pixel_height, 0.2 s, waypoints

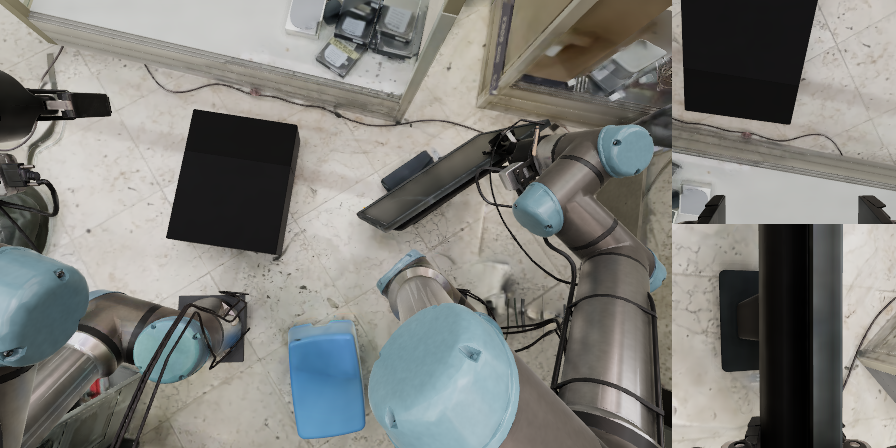R 394 742 246, -12 96 27, -53 -29 79, 45. L -348 452 222, -2 89 45, -100 -1 -2, 88. Camera 1056, 3 99 13, 100 -3 0

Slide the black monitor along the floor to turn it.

R494151315500489500460
